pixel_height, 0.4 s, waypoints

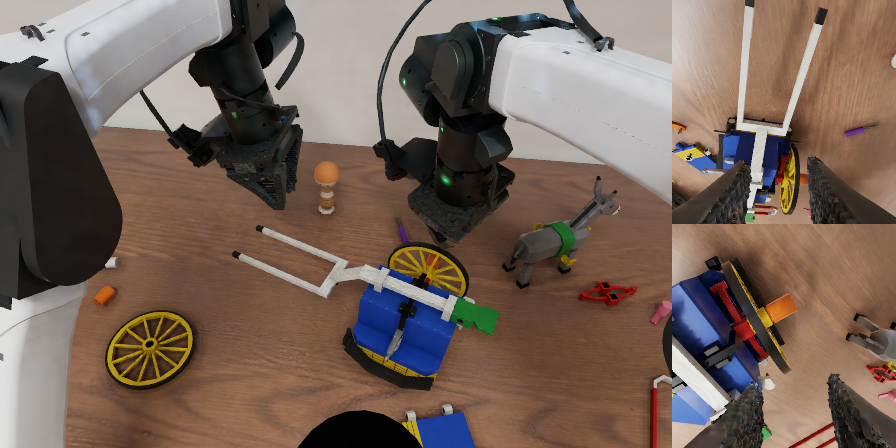R 156 391 377, 16 97 18, 74 -24 63, 36. L -59 371 422, 25 97 -4, 26 -3 97, 31. Camera 567, 2 71 70, 100 -3 0

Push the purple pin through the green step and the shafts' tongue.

R440201174521532522499 L279194185499500503501
